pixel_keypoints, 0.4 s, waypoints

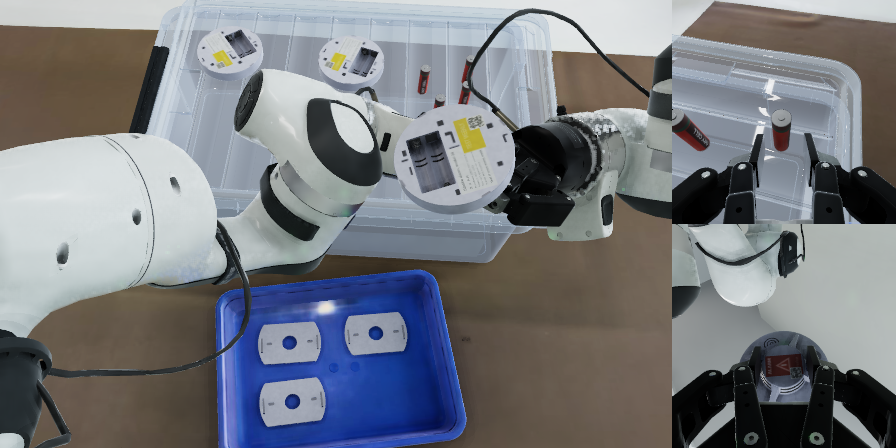R 101 -37 546, -76 18 -62, 56 65 -51, 46. L 187 -69 856, 81 17 55, 16 85 -50, 36. Camera 910, -1 -50 -87

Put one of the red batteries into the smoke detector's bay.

R696410500608422482627450519 L573392500644444504634401499
